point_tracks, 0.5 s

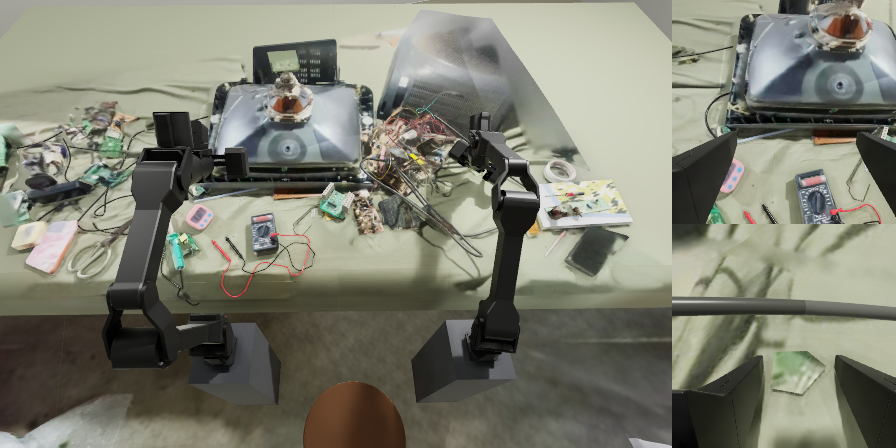R 462 -174 1133, 38 15 91, 70 60 -39, 50. L -273 -145 782, 2 -31 95, 100 -2 -2, 86. Camera 874, 0 -54 -84
0: (478.5, 158.3, 1.023)
1: (469.4, 164.3, 1.146)
2: (488.1, 176.0, 1.119)
10: (192.2, 167.9, 0.668)
11: (237.5, 158.7, 0.781)
12: (190.5, 159.6, 0.783)

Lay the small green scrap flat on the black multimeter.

0: (478.7, 158.3, 1.023)
1: (472.4, 166.1, 1.142)
2: (485.2, 174.1, 1.124)
10: (192.2, 167.9, 0.668)
11: (237.5, 158.7, 0.781)
12: (190.6, 159.7, 0.783)
